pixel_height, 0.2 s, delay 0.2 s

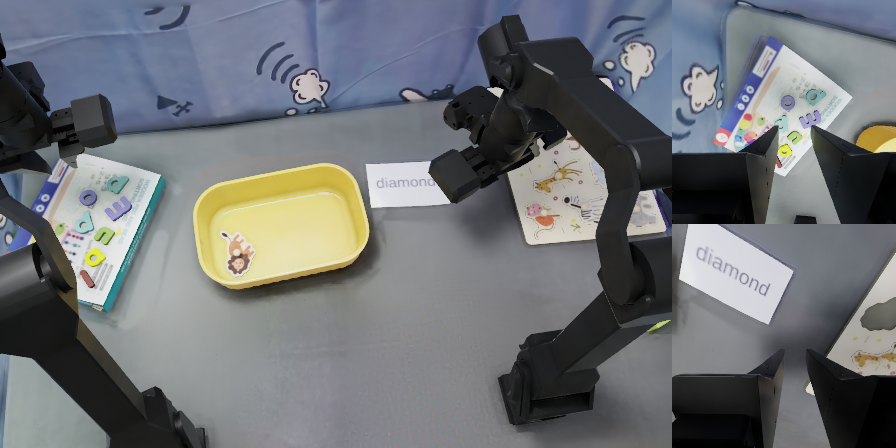R 221 704 363, 0 100 0, 85 0 52, 19. L -355 644 345, -1 100 1, 95 0 30, 29. Camera 784, 1 93 38, 100 -1 0

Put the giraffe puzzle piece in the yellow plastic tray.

R556166055500509499501 L059165140500500500501
